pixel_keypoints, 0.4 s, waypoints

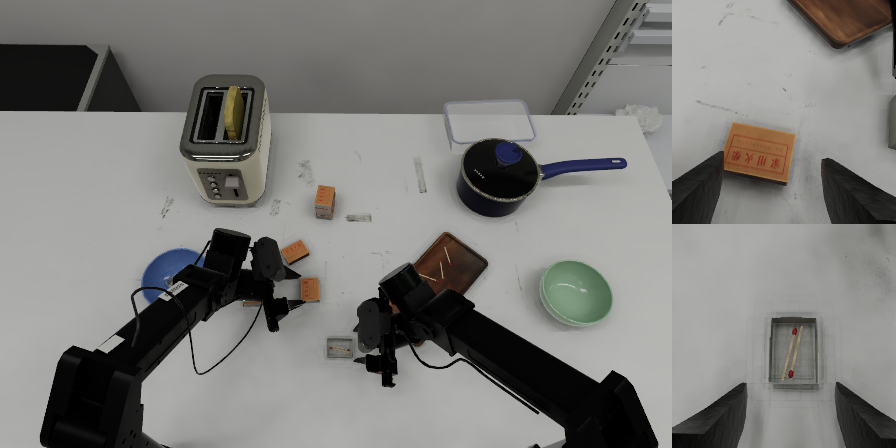R 43 225 871, -58 41 70, 2 -86 51, 53. L -77 128 908, 72 16 67, 28 83 -49, 56. Camera 902, 1 -50 -87

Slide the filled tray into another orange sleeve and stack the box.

R567656499523712498523650501 L399542533454566547436520544
